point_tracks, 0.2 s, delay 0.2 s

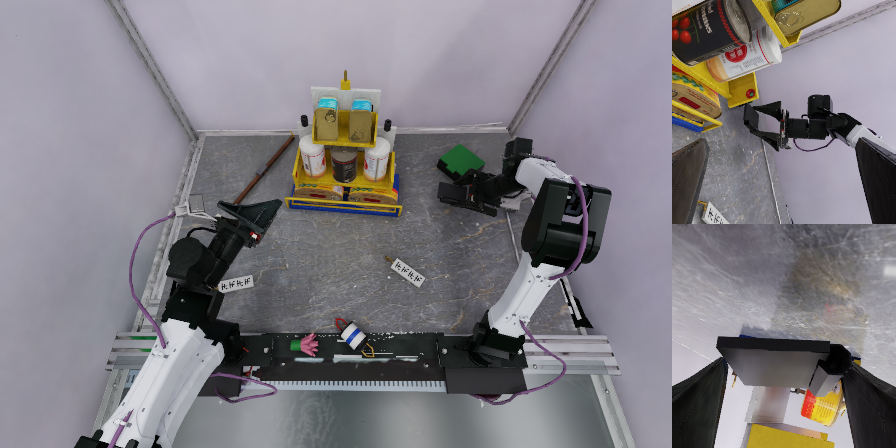R 361 -86 944, -27 19 94, -22 94 -25, 64. L -140 -31 685, 44 -82 37, 30 -25 -92, 84. Camera 857, -3 -49 -87
0: (487.2, 182.5, 0.831)
1: (459.7, 182.1, 0.954)
2: (456.2, 208.1, 0.933)
10: (240.1, 257.6, 0.641)
11: (273.9, 202.2, 0.638)
12: (268.2, 216.3, 0.733)

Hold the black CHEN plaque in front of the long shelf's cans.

0: (484.0, 183.1, 0.762)
1: (444.8, 173.0, 0.860)
2: (443.2, 189.1, 0.867)
10: (254.9, 244.3, 0.651)
11: (303.2, 203.4, 0.636)
12: (303.4, 221.9, 0.733)
